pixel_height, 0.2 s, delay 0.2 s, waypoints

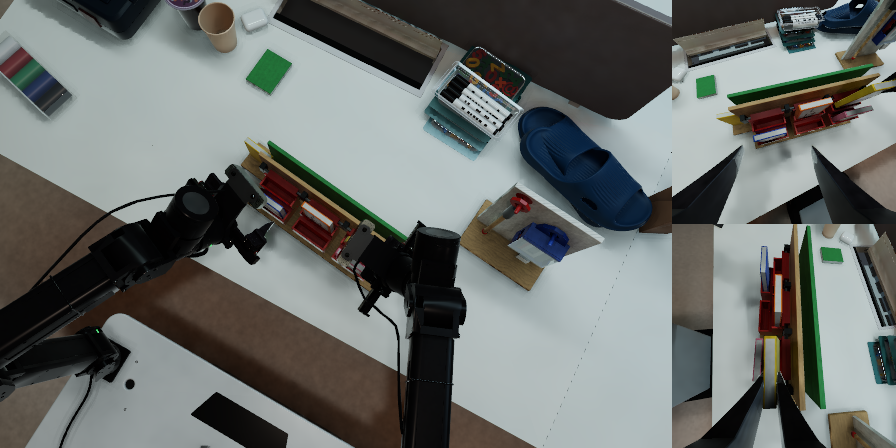R 57 950 141, -45 78 43, 58 -11 81, 11. L -140 924 216, 55 71 45, 64 0 -77, 74. Camera 1126, 0 98 20, 100 0 0

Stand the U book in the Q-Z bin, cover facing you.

R373256166500499500489 L253208202500501500501
